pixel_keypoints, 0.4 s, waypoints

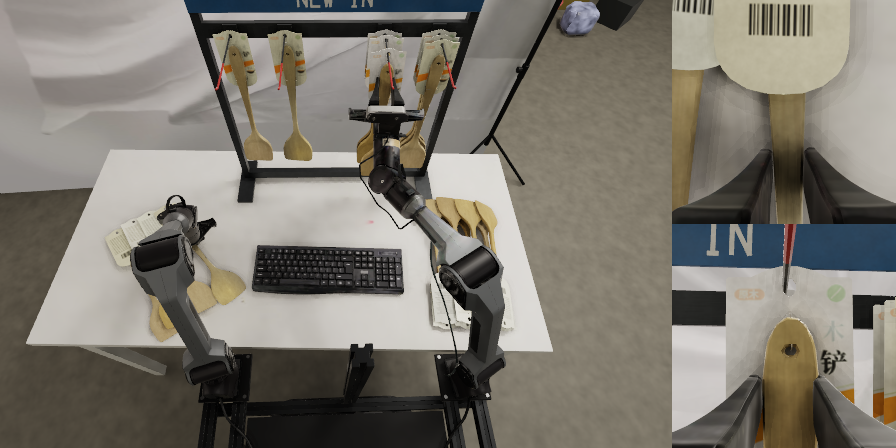R 112 -312 818, 1 -99 14, 100 1 -1, 27. L -441 58 1119, -25 36 90, 75 -52 42, 18. Camera 1016, 0 -51 -86

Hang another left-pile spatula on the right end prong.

R549354521543280520552279521 L352504466363520469357525477
